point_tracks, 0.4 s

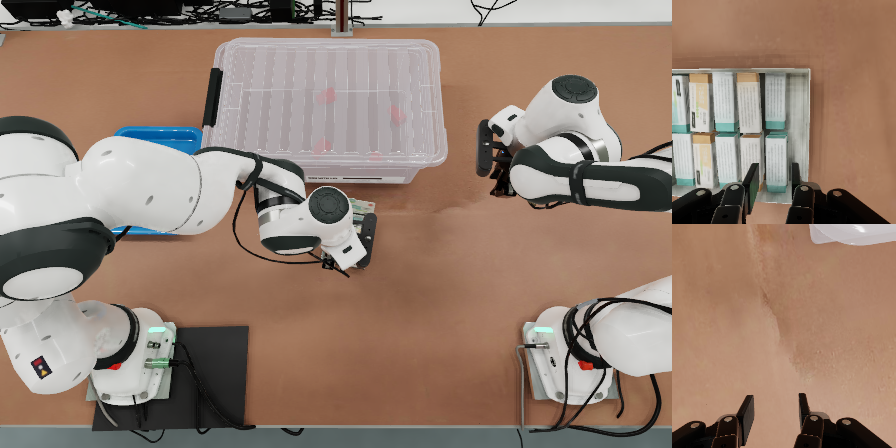R 389 -97 978, 0 35 94, 13 -93 34, 42. L -7 65 1032, 2 28 96, -18 94 -27, 31. Camera 1040, -1 -35 -94
0: (515.9, 160.1, 0.865)
1: (495.5, 195.9, 0.967)
2: (495.4, 173.2, 0.989)
10: (331.9, 237.4, 0.916)
11: (331.5, 258.6, 1.025)
12: (335.1, 239.7, 1.038)

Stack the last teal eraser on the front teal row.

0: (515.9, 160.1, 0.865)
1: (495.5, 195.9, 0.967)
2: (495.4, 173.3, 0.989)
10: (327.6, 230.0, 0.883)
11: (327.6, 252.3, 0.991)
12: (330.8, 236.5, 1.003)
